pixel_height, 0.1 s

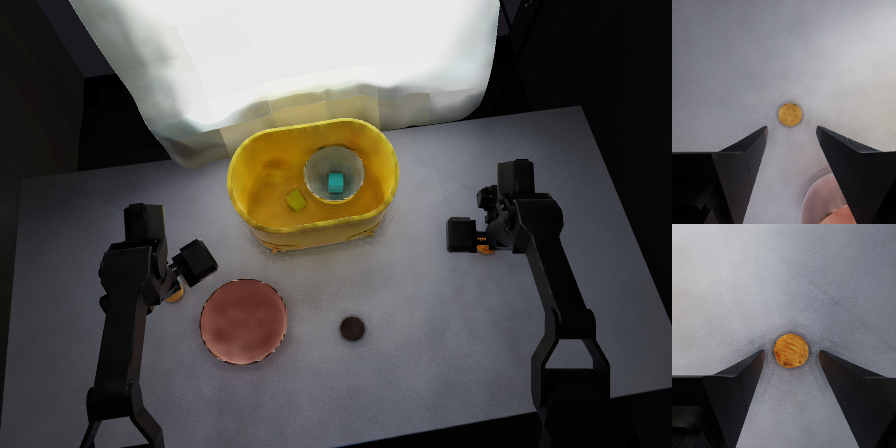R 291 972 401, 1 97 25, 100 -1 -1, 62. L -296 935 295, -14 97 19, 81 0 58, 56. Camera 996, 0 91 41, 100 0 0

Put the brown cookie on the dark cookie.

R488242015500500500499 L168289061500500500501
